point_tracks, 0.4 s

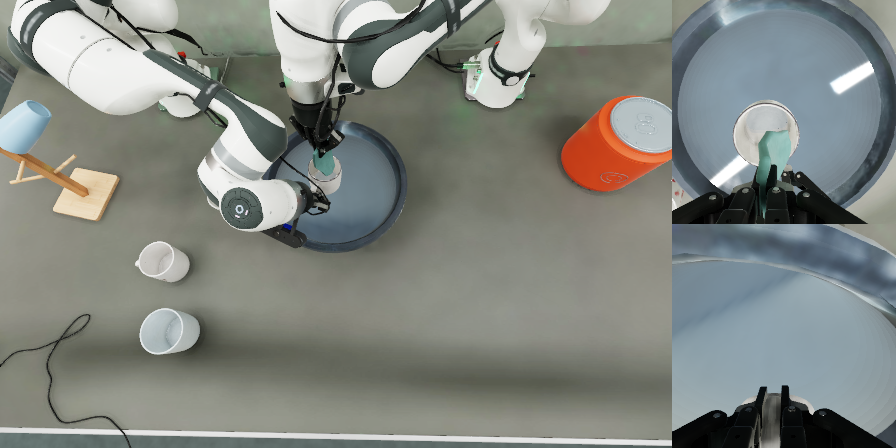R -54 -75 864, 27 -14 95, -89 -40 20, 15. L -37 -164 756, 6 44 89, 80 51 -31, 7. Camera 936, -5 -34 -94
0: (297.3, 198.1, 0.750)
1: (321.1, 197.5, 0.861)
2: (309.1, 192.2, 0.868)
10: (313.5, 111.7, 0.649)
11: (324.6, 153.9, 0.752)
12: (315.1, 148.6, 0.760)

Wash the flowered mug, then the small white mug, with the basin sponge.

0: (297.4, 198.0, 0.750)
1: (318.6, 196.3, 0.862)
2: (311.7, 193.3, 0.866)
10: (318.8, 127.1, 0.689)
11: (325.5, 161.6, 0.797)
12: (318.5, 157.9, 0.802)
